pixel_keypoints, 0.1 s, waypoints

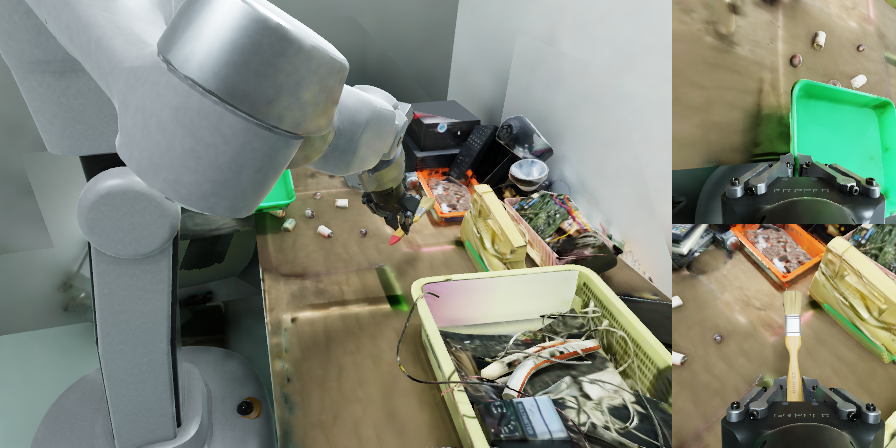R 115 8 868, 29 45 84, 84 30 -45, 17. L -203 -138 1211, 37 93 -1, 12 -6 -99, 5. Camera 600, 0 -84 -54

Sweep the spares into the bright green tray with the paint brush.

R551454501561504496571510504 L366353520381419523381421516
